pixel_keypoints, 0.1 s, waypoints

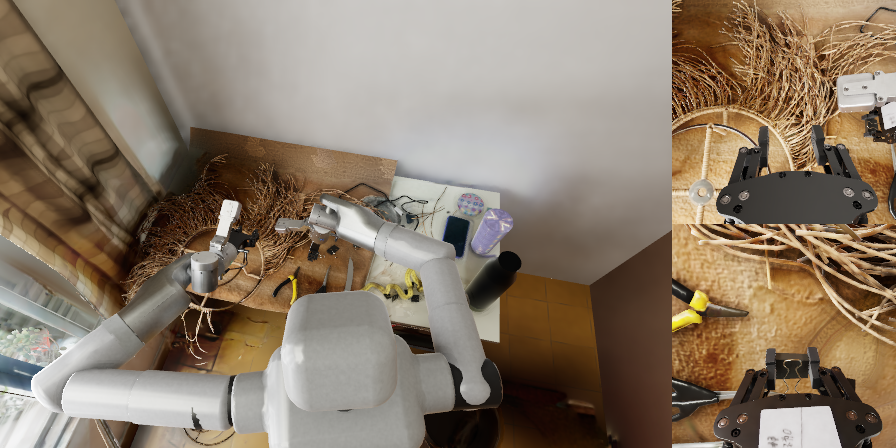R -78 96 1305, -20 44 87, 25 -84 48, 28. L -254 23 1128, 17 -36 92, 98 18 -11, 39. Camera 1224, 0 -50 -86

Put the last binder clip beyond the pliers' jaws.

R481522508474549513476541502 L394538500422516500401509501
